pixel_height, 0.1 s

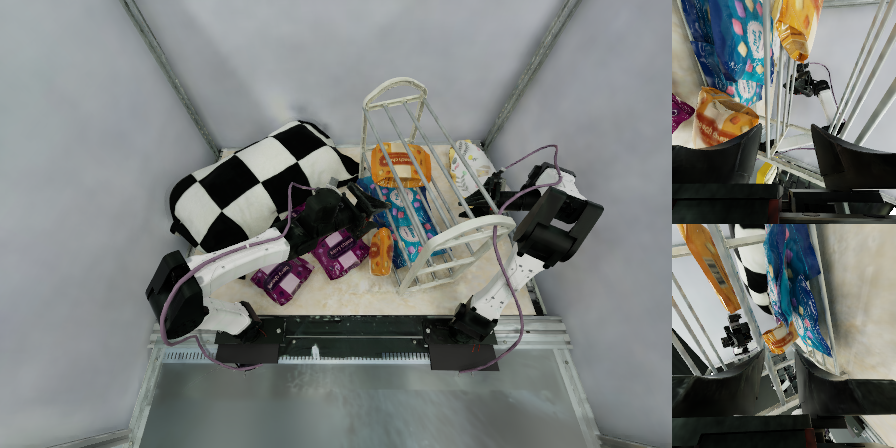R 358 692 443, -87 37 32, 30 92 -26, 48. L 90 611 373, 76 34 55, 31 -94 16, 76. Camera 856, -3 87 49, 100 4 0

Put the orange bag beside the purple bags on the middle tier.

R471220145497505484457 L379215245500500500501
